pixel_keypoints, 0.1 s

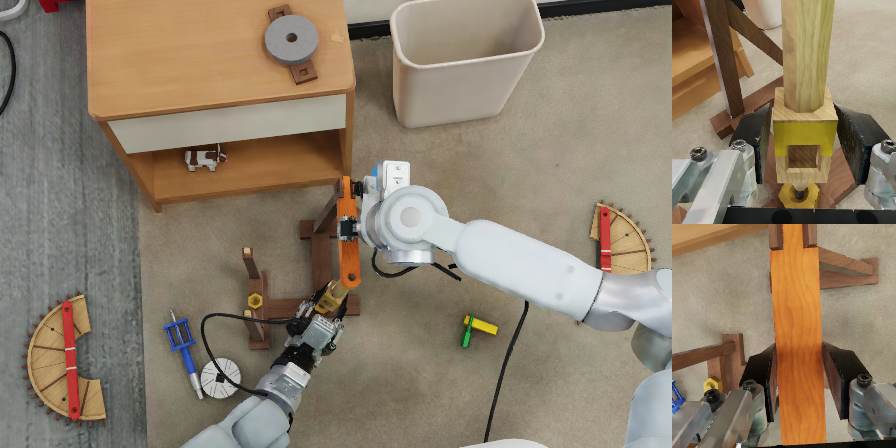R 23 16 1297, -27 8 96, 96 4 27, 30. L -1 125 1370, 41 -68 61, 84 55 5, 40. Camera 1443, 0 -34 -94

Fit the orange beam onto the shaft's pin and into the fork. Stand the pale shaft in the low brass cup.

R536507500496513499531515501 L471679500504607499495598501
